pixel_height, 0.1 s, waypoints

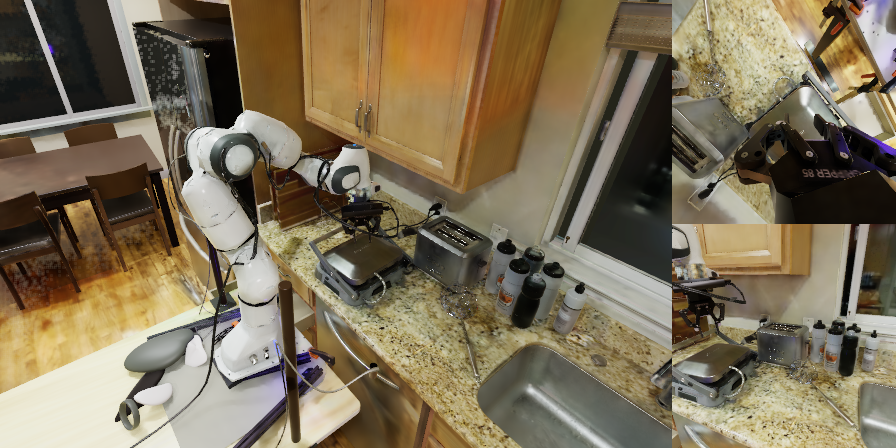R 94 787 1106, 11 99 -8, -99 11 2, 45. Camera 1060, 0 55 84, 100 0 0

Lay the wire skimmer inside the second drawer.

R374246263500497501501
